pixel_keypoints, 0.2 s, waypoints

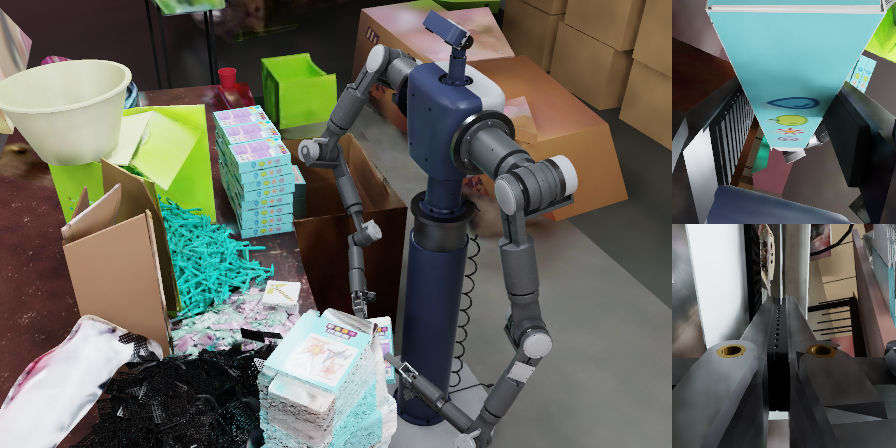R 76 315 2037, 4 76 -65, -25 -62 -74, 0. L 157 393 1958, -66 -49 57, -24 -58 -78, 35. Camera 1329, 0 -83 -56

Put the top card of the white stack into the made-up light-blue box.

R523609500527662502525654497 L583740500552696502555706498
